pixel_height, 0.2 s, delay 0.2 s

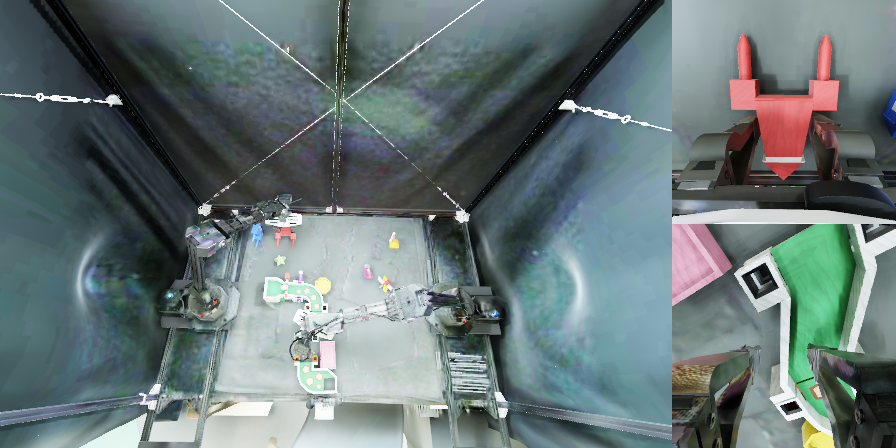R -36 1184 170, 6 99 13, -89 0 45, 32. L -191 1201 571, 1 100 8, -100 0 1, 41. Camera 1226, 2 90 45, 100 -2 0

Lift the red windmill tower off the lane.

R318323051500500503496 L286228027501500499459
